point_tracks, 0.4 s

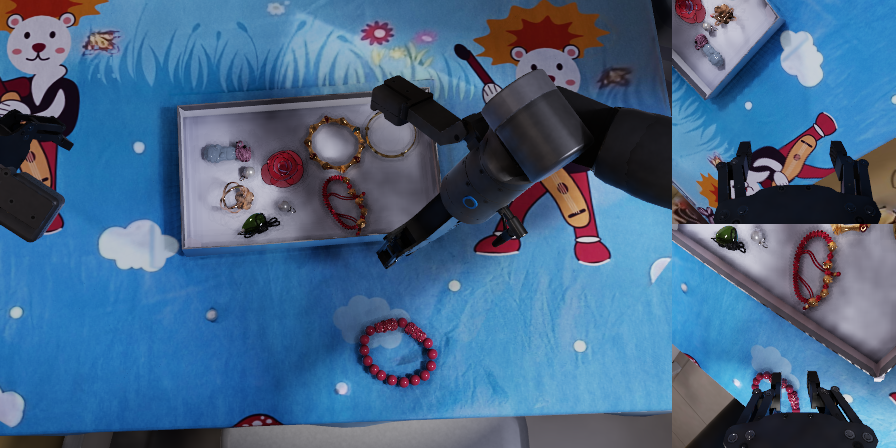R 67 29 863, -37 41 83, 75 -40 53, 25. L -294 -50 793, 27 20 94, -60 80 0, 72. Camera 906, 0 -29 -96
0: (453.6, 203.1, 0.763)
1: (383.5, 260.1, 0.851)
2: (413.1, 242.8, 0.875)
10: (-50.5, 137.0, 0.680)
11: (9.9, 210.6, 0.793)
12: (65.3, 135.9, 0.793)

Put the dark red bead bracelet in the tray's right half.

0: (442.7, 256.2, 0.748)
1: (395.9, 308.3, 0.849)
2: (423.3, 279.8, 0.866)
10: (-50.5, 137.0, 0.680)
11: (9.9, 210.9, 0.793)
12: (65.3, 135.8, 0.793)
